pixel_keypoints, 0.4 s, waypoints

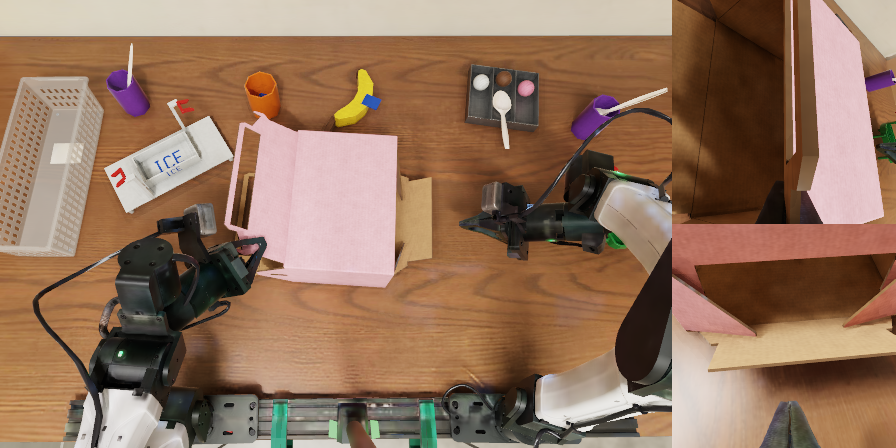R 216 1 729, -83 3 56, 16 -94 30, 0. L -114 31 656, 57 -48 67, 67 -19 -72, 3. Camera 788, 1 -33 -94

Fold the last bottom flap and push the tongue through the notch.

R709506516630520514631503515 L359600498424528503418531498
